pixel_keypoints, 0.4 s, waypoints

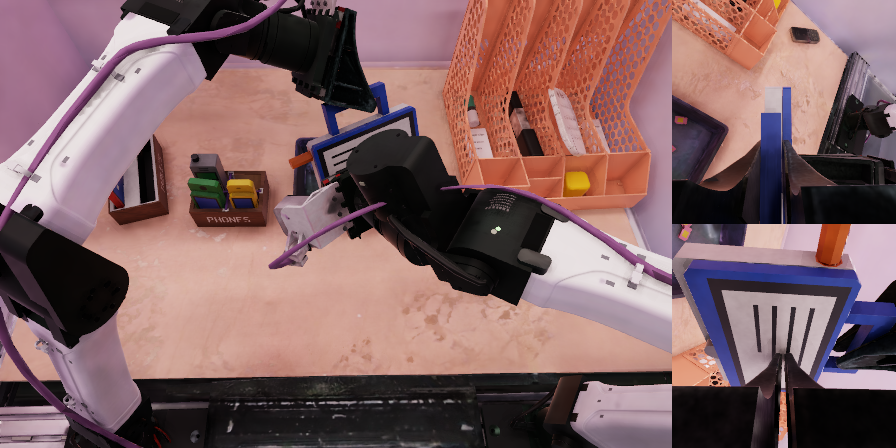R 45 -86 540, -37 -43 82, -29 -78 -55, 0. L 36 -161 532, 88 8 48, 40 43 -81, 14. Camera 701, 0 -48 -88

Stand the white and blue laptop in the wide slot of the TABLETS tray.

R579436493530395491527374489 L439277499532315508525312488
